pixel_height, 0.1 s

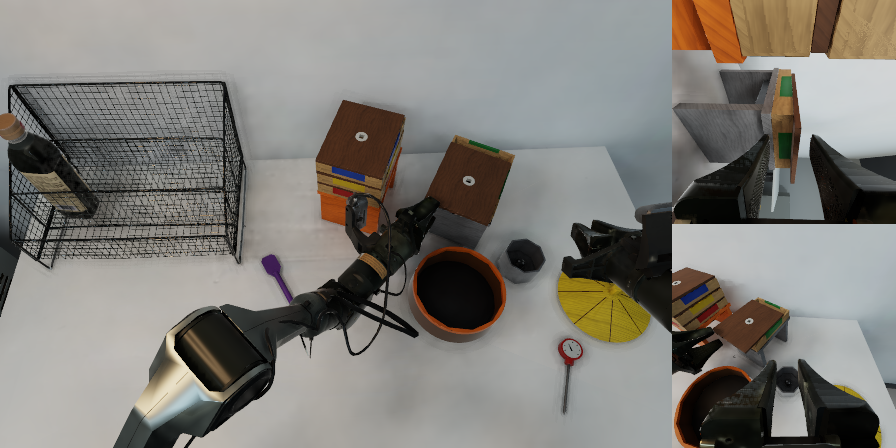R 339 545 305, -13 53 84, 99 -1 15, 21. L 153 662 407, 68 1 74, 0 -100 1, 36. Camera 792, 0 87 50, 100 0 0

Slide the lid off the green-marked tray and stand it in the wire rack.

R589231247500500500499 L432203138501499499499
